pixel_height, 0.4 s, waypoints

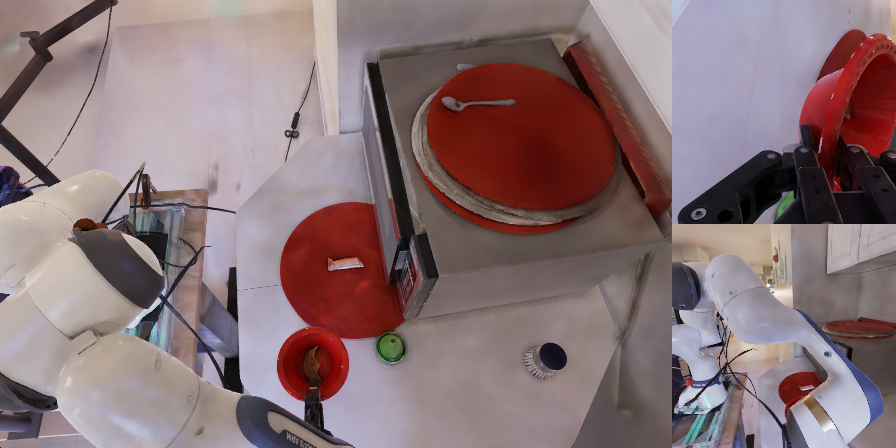R -54 945 102, -6 59 81, -5 -81 59, 16. Camera 1028, -1 89 46, 100 1 0

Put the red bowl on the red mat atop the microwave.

R325356209498517501499
